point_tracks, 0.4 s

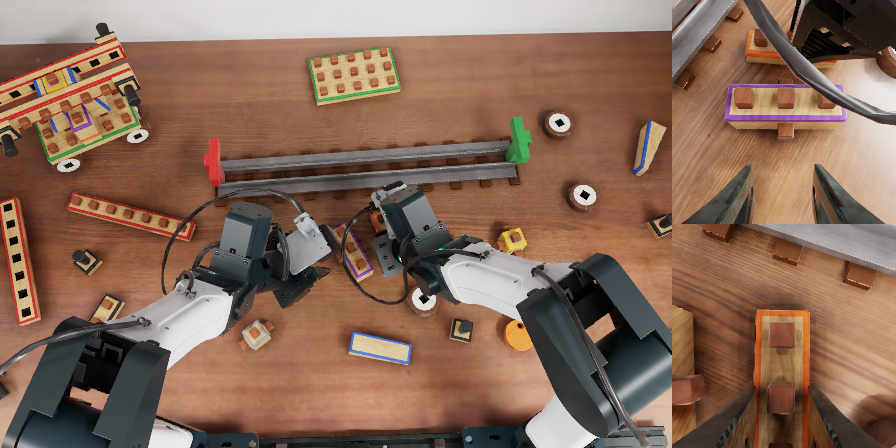R 94 23 930, -20 -14 97, 92 -37 14, 31. L -30 59 880, 61 -7 79, 50 81 -31, 38. Camera 898, -1 -35 -94
0: (416.7, 251.2, 0.814)
1: (378.3, 243.7, 0.926)
2: (405.7, 232.4, 0.934)
10: (262.7, 272.3, 0.785)
11: (325.9, 276.8, 0.871)
12: (307.9, 246.5, 0.889)

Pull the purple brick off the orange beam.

0: (417.1, 252.2, 0.815)
1: (372.2, 247.9, 0.927)
2: (413.9, 231.0, 0.937)
10: (262.7, 272.4, 0.785)
11: (330.5, 284.6, 0.866)
12: (303.5, 239.1, 0.894)
